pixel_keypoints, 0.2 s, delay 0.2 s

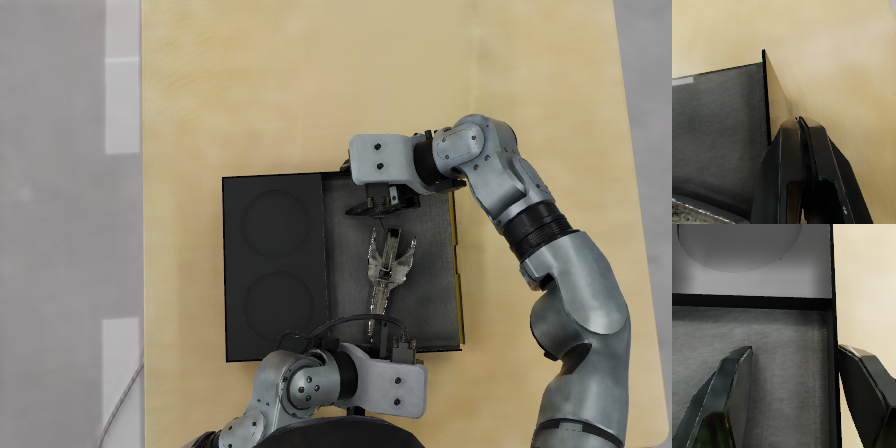R 18 -40 808, -74 22 64, -10 -97 22, 45. L 86 156 773, 76 5 65, -7 100 0, 0. Camera 859, 0 -19 -98

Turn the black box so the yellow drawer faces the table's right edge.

R625368454536459461531369461 L465715455553734457557706457
